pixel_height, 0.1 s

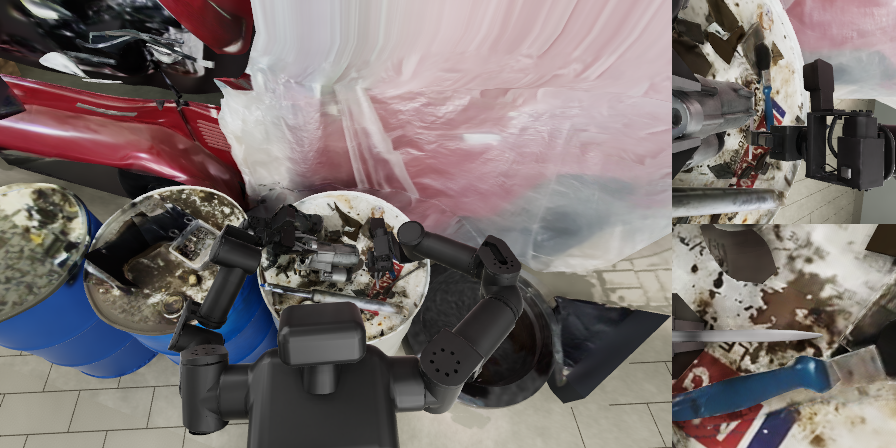R 129 1162 531, 0 100 0, 100 0 4, 8. L -83 1009 558, 81 58 7, 9 0 -100, 36. Camera 1176, -1 85 53, 100 1 0

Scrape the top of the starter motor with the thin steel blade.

R377274015501500500492 L312245167500500500489
